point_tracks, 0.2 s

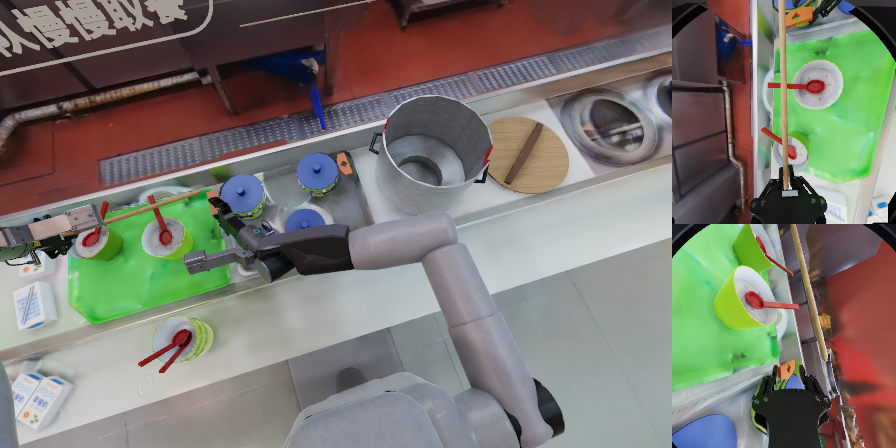R -306 -38 807, -69 -47 54, 3 -77 -64, 40. L -600 23 712, -16 -7 99, 33 94 12, 10. Camera 845, 0 -34 -94
0: (240.7, 232.2, 0.741)
1: (218.2, 218.3, 0.826)
2: (213.2, 199.5, 0.788)
10: (26.3, 240.3, 0.594)
11: (72.0, 240.1, 0.714)
12: (66.5, 227.8, 0.711)

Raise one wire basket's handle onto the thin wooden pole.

0: (241.4, 232.8, 0.734)
1: (216.9, 217.7, 0.815)
2: (216.3, 197.5, 0.781)
10: (26.5, 240.3, 0.594)
11: (71.3, 238.3, 0.714)
12: (67.5, 230.0, 0.711)
